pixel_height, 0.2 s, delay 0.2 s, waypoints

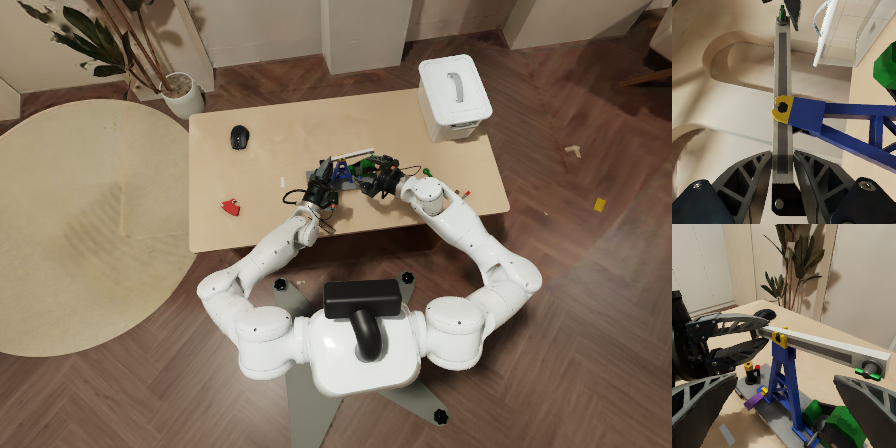R 77 1064 564, -74 38 56, 61 1 79, 85. L -30 1087 603, 37 -11 92, 25 97 2, 16. Camera 1280, 0 94 33, 100 0 0

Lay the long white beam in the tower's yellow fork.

R362169216500499499501 L329162192499500501513
